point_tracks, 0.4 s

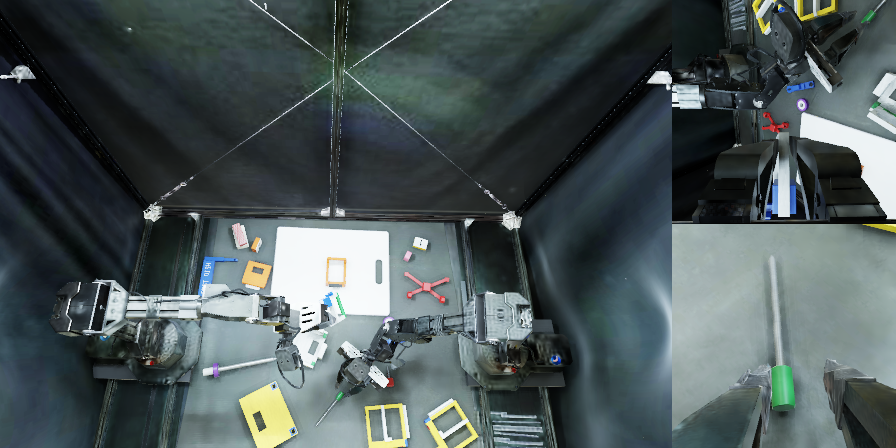R 16 446 1119, -59 78 22, -73 -63 27, 23. L -15 228 980, 69 31 66, -73 29 62, 9. Camera 1254, 3 -42 -91
0: (369.2, 358.7, 1.092)
1: (348.0, 396.2, 1.113)
2: (336.3, 384.5, 1.125)
10: (291.0, 312.6, 0.901)
11: (325.3, 322.1, 0.989)
12: (334.1, 320.3, 0.971)

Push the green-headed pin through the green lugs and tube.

0: (366.3, 364.2, 1.099)
1: (345.7, 401.4, 1.121)
2: (334.0, 389.6, 1.133)
10: (291.0, 312.6, 0.901)
11: (326.6, 321.8, 0.987)
12: (332.7, 320.5, 0.974)
